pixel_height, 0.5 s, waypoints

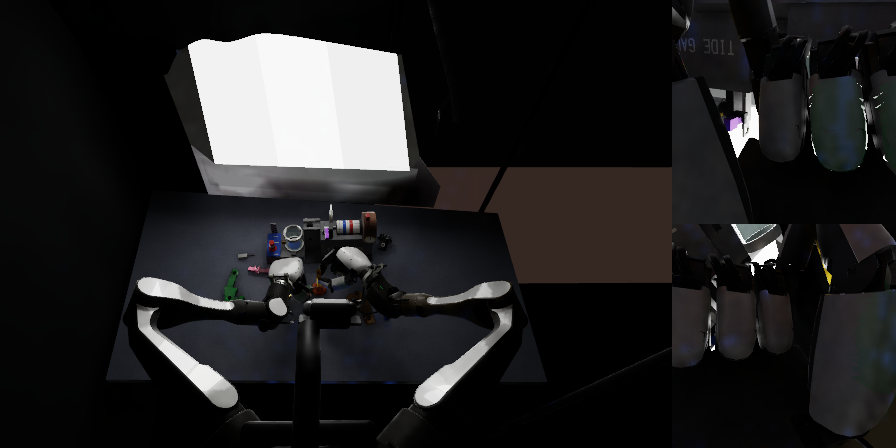R -27 1046 536, -97 19 -15, 17 9 -98, 8, tips 30 89 67, 32 55 71, 19 75 5, 35 73 -7, 50 72 -24. L -73 1113 532, 75 63 19, -26 2 96, 22, tips 39 -102 66, 38 -54 68, 19 -76 8, 34 -74 -5, 46 -74 -24. Camera 1137, 1 82 57, 100 -2 0

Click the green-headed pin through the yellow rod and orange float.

R321281079497498496492t500500500i500500500 L309291024500500499508t500500500i500501500m500500500
